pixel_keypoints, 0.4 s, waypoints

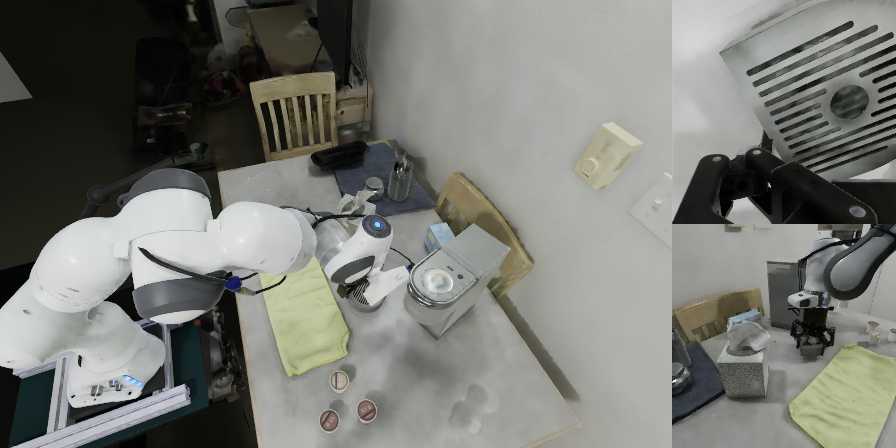R 66 194 1052, -7 56 83, -81 46 -37, 88. Camera 954, 0 -65 -76

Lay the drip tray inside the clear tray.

R509528446526546438504554481
